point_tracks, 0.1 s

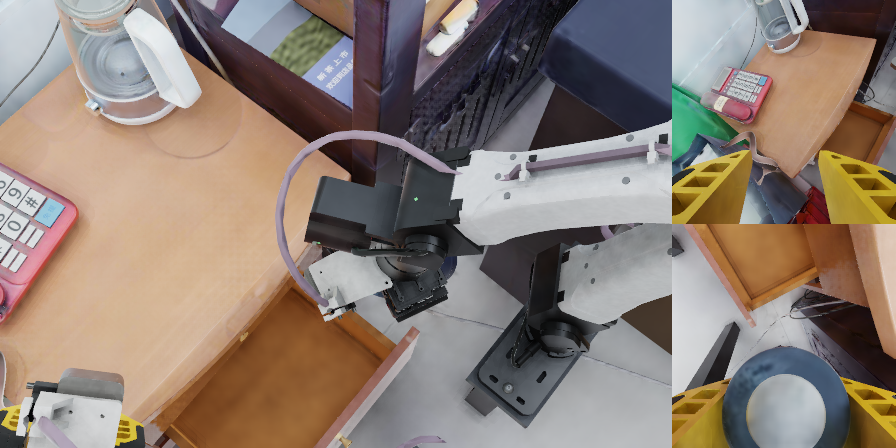R 62 48 859, -7 22 97, -43 -89 17, 63. L -203 152 594, -15 -49 86, 95 18 26, 49. Camera 833, 0 -38 -92
0: (408.6, 246.8, 0.742)
1: (408.3, 300.7, 0.852)
2: (375.3, 234.4, 0.866)
10: (44.9, 555.5, 0.491)
11: (118.8, 426.4, 0.603)
12: (25.4, 416.3, 0.585)

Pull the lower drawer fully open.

0: (387.9, 282.4, 0.753)
1: (391.9, 312.0, 0.867)
2: (371.5, 281.0, 0.874)
10: (44.9, 555.5, 0.491)
11: (119.1, 426.4, 0.603)
12: (25.1, 416.3, 0.585)
